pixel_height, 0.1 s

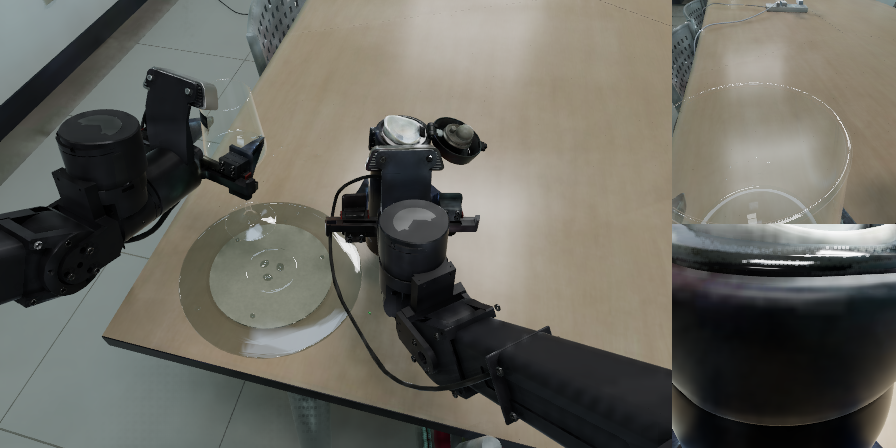R 76 437 406, 1 20 98, 100 -1 -1, 66. L -125 376 435, 45 21 87, 88 1 -47, 72. Camera 593, 0 78 62, 100 0 0

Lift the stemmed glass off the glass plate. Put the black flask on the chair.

R406183156500502500483 L252119217501500499482
